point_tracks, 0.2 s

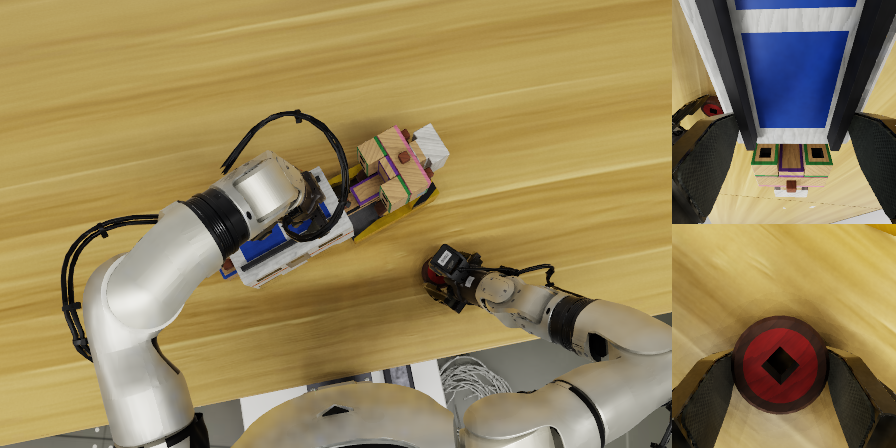R 161 76 885, -39 -13 91, 62 -77 15, 51. L -32 -25 742, 21 8 97, -48 -86 17, 64. Camera 894, 0 -20 -98
0: (487.1, 290.6, 0.775)
1: (425.1, 289.9, 0.879)
2: (451.8, 254.4, 0.890)
10: (284.2, 193.3, 0.625)
11: (296.8, 178.4, 0.749)
12: (327.1, 232.6, 0.734)

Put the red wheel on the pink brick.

0: (492.8, 287.6, 0.747)
1: (436.0, 277.4, 0.854)
2: (447.9, 261.4, 0.859)
10: (284.2, 193.3, 0.625)
11: (304.0, 191.5, 0.745)
12: (319.5, 219.2, 0.738)
